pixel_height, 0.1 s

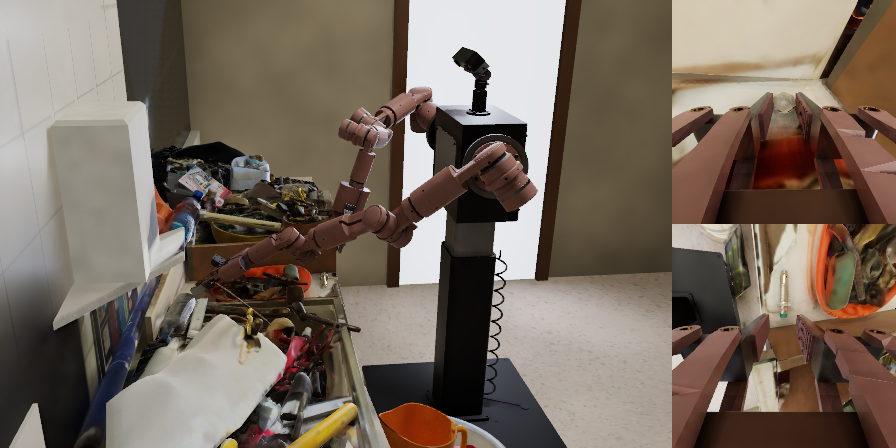R -4 721 1788, -31 95 -2, -95 -31 -8, 30. L -386 805 1686, -80 56 24, 22 -9 97, 25. Camera 827, 0 34 94, 100 0 0

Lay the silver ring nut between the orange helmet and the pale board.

R334246104501501500501 L198288022500500500495
